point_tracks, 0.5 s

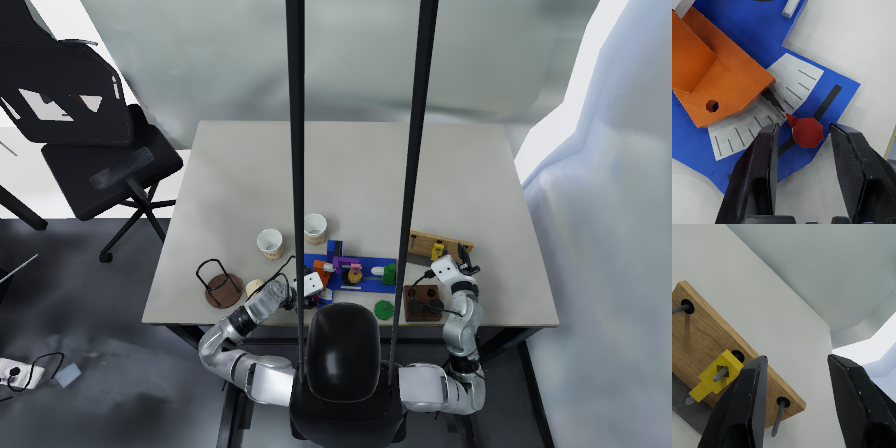R 290 65 966, 1 -75 66, 71 -46 -54, 31. L -58 207 1073, 53 23 81, 38 79 -47, 29. Camera 1061, -2 -51 -86
0: (463.3, 292.7, 0.887)
1: (444.6, 254.7, 0.979)
2: (462.4, 246.1, 0.952)
10: (287.2, 295.9, 0.975)
11: (318.3, 307.2, 1.061)
12: (311.9, 291.4, 1.084)

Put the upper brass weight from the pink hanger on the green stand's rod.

0: (463.3, 292.7, 0.887)
1: (444.6, 254.8, 0.980)
2: (462.7, 246.0, 0.952)
10: (284.1, 297.6, 0.940)
11: (318.4, 304.0, 1.028)
12: (309.7, 286.2, 1.050)
